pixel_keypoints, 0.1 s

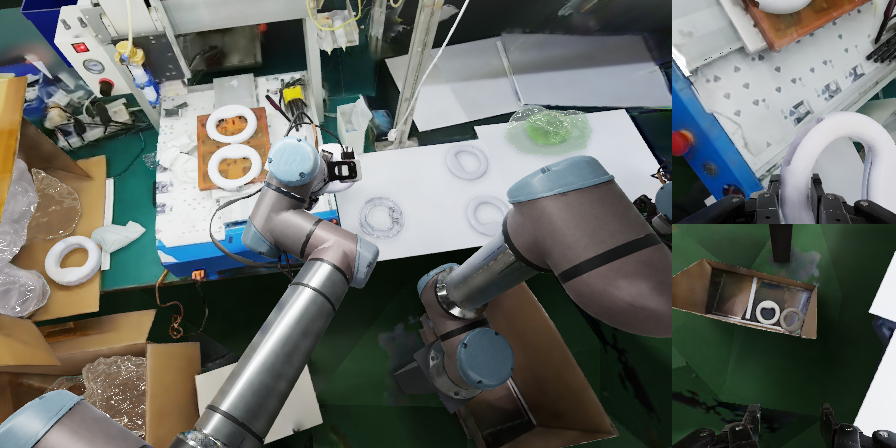R 750 27 935, 1 42 91, -52 -77 36, 52. L -33 -91 880, 11 2 99, 38 -93 -2, 27. Camera 1033, 0 -42 -91

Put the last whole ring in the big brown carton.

R837484500811535499786497502 L435450391448445407447459408
